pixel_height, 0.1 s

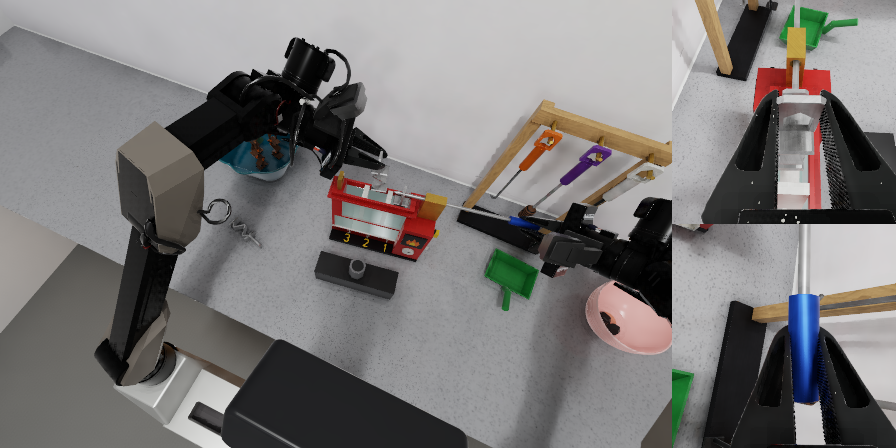R 343 519 243, -51 53 67, 20 -69 70, 15. L 71 433 322, 90 38 -22, -24 0 -97, 22. Camera 727, 0 91 42, 100 0 0

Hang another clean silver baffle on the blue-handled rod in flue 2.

R525223208500500500485 L380162287500500503478
